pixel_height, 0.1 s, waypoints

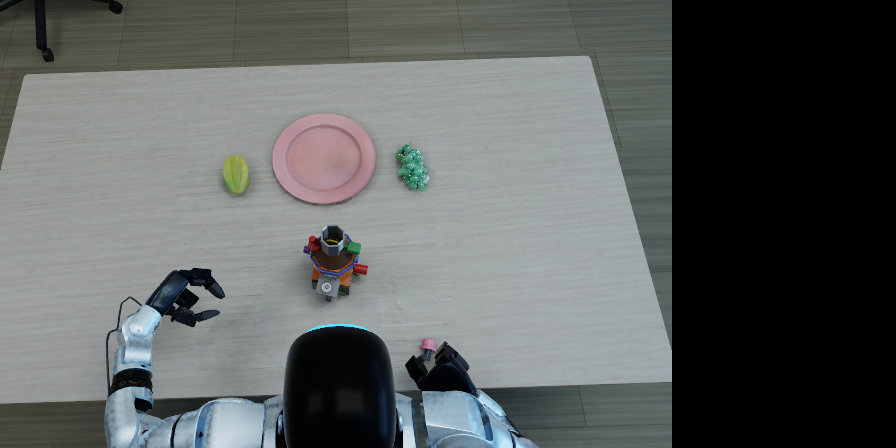R 174 1043 140, -16 91 38, -94 -26 23, 22, tips -51 68 119, -49 96 126, -62 41 42. L -238 942 229, 87 47 -16, 17 2 98, 22, tips 6 73 131, 6 98 128, 45 43 58. Camera 1082, -1 92 38, 100 1 0

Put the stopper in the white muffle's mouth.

R431360037499500500507t500501500i500499500m500500500 L217304139501500500506t500502500i500499500m500500500
